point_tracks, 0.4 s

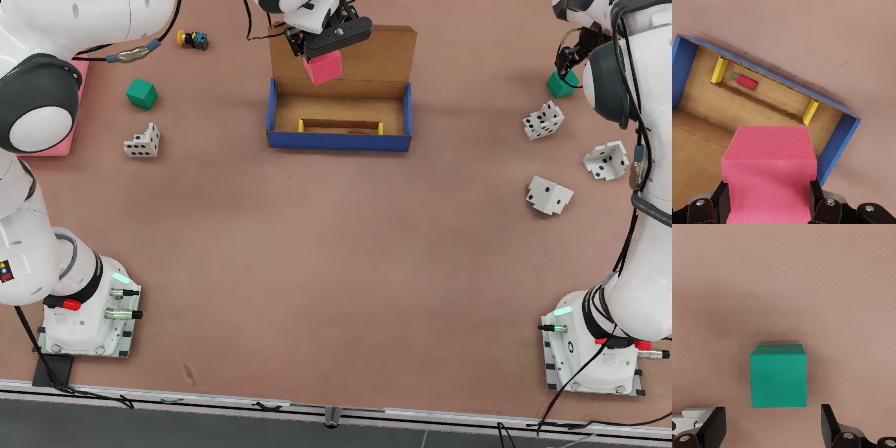R 582 -370 1342, -1 40 92, 94 -31 14, 73. L -29 -340 1093, -3 29 96, -92 37 -14, 56. Camera 1166, 2 -39 -92
0: (596.4, 36.9, 1.232)
1: (558.0, 77.2, 1.336)
2: (591.4, 66.9, 1.349)
10: (321.4, 12.7, 0.979)
11: (303.5, 59.0, 1.088)
12: (339.0, 46.4, 1.099)

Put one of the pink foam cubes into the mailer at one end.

0: (595.5, 32.3, 1.239)
1: (557.2, 72.7, 1.342)
2: (590.3, 62.4, 1.356)
10: (387.8, 32.4, 1.078)
11: (373.8, 67.0, 1.193)
12: (390.3, 65.6, 1.194)
